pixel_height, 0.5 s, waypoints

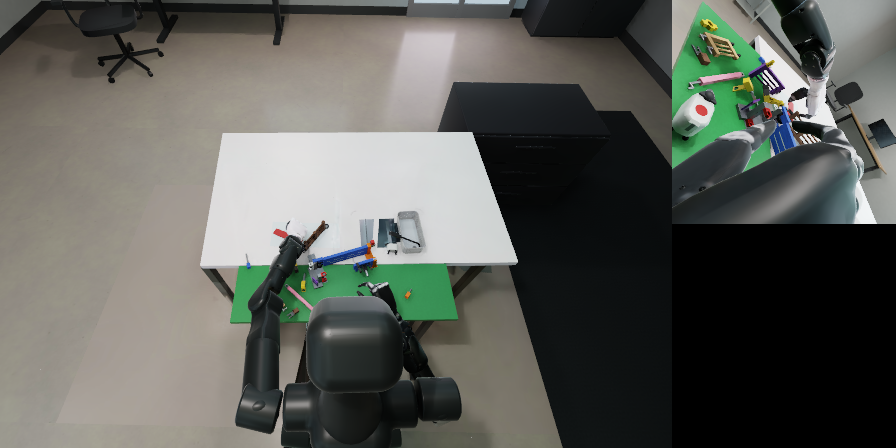R 85 1093 461, -86 21 47, 14 -79 60, 15, tips 2 94 165, 2 130 184, -10 96 122, -27 101 119, -48 106 117. L -175 1213 748, -43 87 22, 46 0 89, 57, tips -5 90 166, -4 161 173, 7 110 114, 24 113 115, 42 111 114. Camera 1249, 1 83 56, 100 -1 0

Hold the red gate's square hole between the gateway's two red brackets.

R358289157500500500505t500501500i500499500 L292240007499500501506t500501500i500499500
